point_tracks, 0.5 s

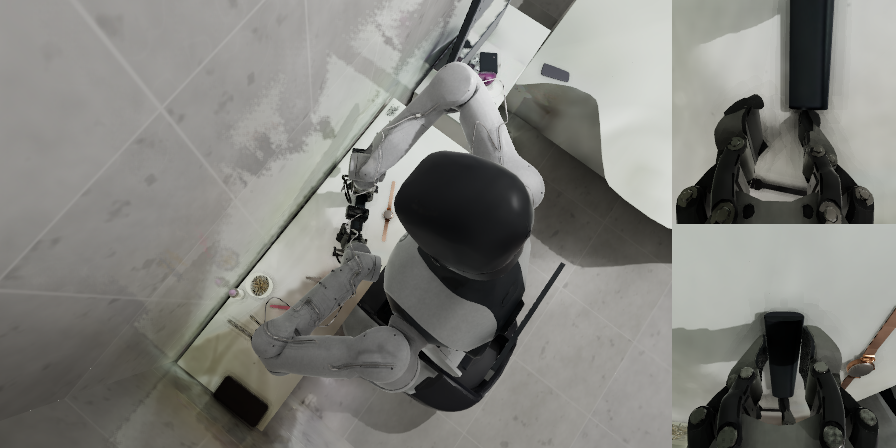R 87 -103 1420, 0 21 98, 99 10 -2, 31. L 45 27 1396, -9 -37 92, 97 18 17, 31. Camera 1383, 0 -22 -98
0: (364.2, 182.8, 1.303)
1: (354.2, 192.9, 1.421)
2: (369.3, 194.4, 1.420)
10: (354.5, 247.5, 1.285)
11: (357.0, 233.5, 1.400)
12: (342.1, 230.8, 1.391)

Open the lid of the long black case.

0: (367.8, 183.2, 1.301)
1: (356.8, 193.2, 1.417)
2: (367.5, 194.5, 1.419)
10: (354.5, 247.2, 1.284)
11: (357.2, 233.0, 1.398)
12: (342.1, 230.2, 1.389)
